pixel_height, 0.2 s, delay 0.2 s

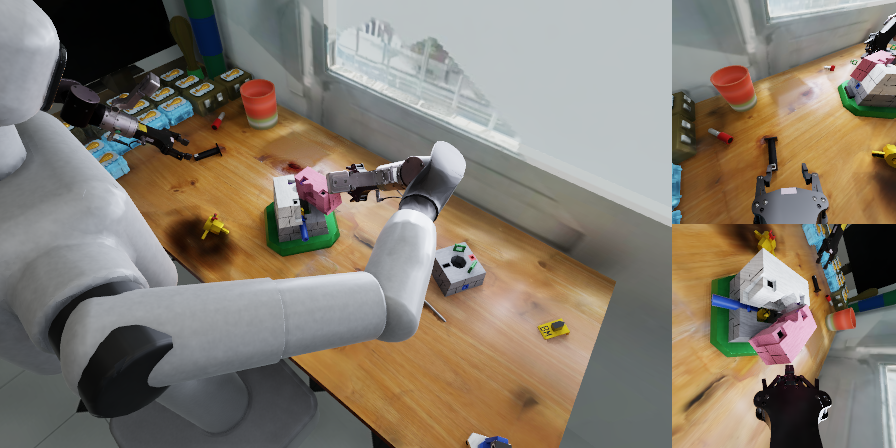R 23 629 624, -60 64 49, -12 -67 73, 0. L -431 659 801, 66 70 27, 35 3 -93, 58. Camera 735, 0 78 62, 100 0 0

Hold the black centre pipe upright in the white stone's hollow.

R345186105500500500500 L179150062499492496501
